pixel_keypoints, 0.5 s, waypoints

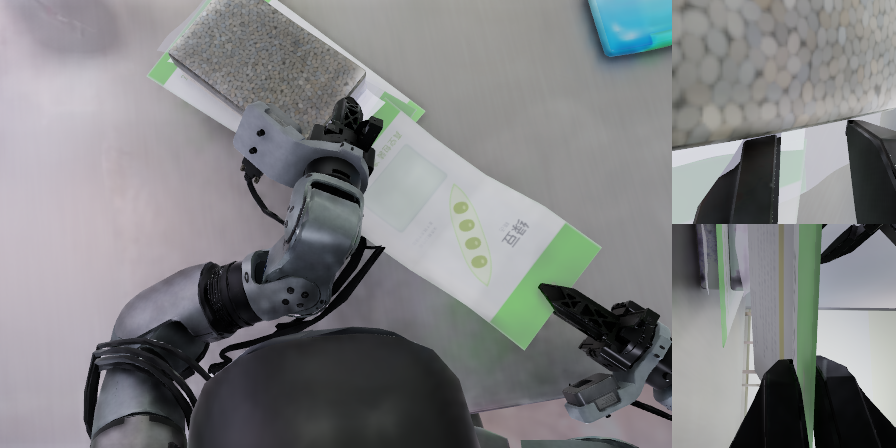R 209 65 586, -82 -55 15, -3 -23 -97, 3. L 9 -110 596, 11 -67 73, 41 -64 -65, 20. Camera 687, 0 -20 -98

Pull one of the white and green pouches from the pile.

R862723496758602541761595552 L495449500516316502502355497
